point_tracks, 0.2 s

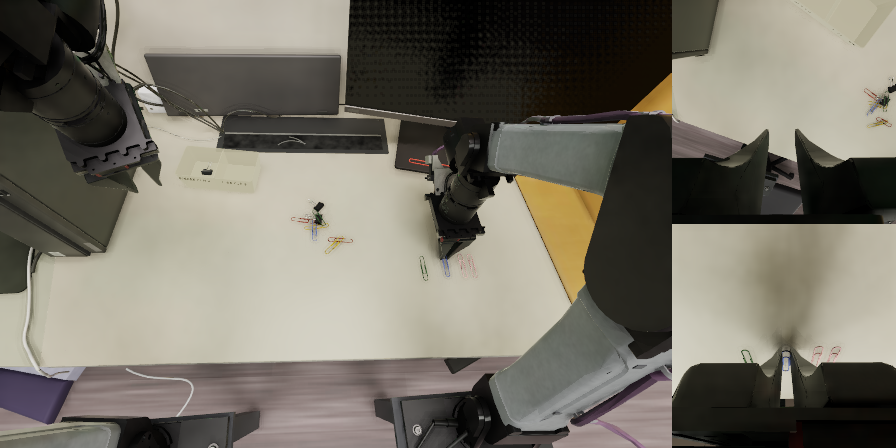R 210 53 590, -1 50 86, 100 -5 4, 8. L -254 -61 399, -22 14 96, 89 -36 26, 27. Camera 544, 5 -49 -87
0: (467.7, 219.4, 0.486)
1: (436.7, 251.6, 0.590)
2: (450.9, 250.9, 0.591)
10: (91.8, 140.3, 0.283)
11: (160.8, 172.1, 0.405)
12: (123.1, 183.5, 0.393)

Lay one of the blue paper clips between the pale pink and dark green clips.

0: (468.3, 220.3, 0.489)
1: (432.3, 252.3, 0.591)
2: (453.8, 251.2, 0.594)
10: (91.7, 140.2, 0.283)
11: (160.4, 172.0, 0.405)
12: (123.4, 183.2, 0.393)
